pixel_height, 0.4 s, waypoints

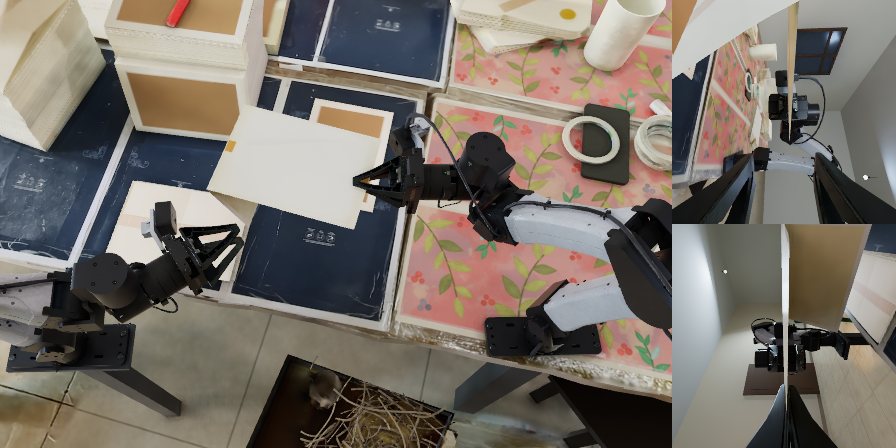R 51 789 448, -100 0 0, 0 100 0, 2. L -144 795 354, 83 1 56, 2 -100 0, 44. Camera 1026, 1 90 43, 100 -1 0

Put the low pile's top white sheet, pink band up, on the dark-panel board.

R362181237500500500498 L251203235500511501499
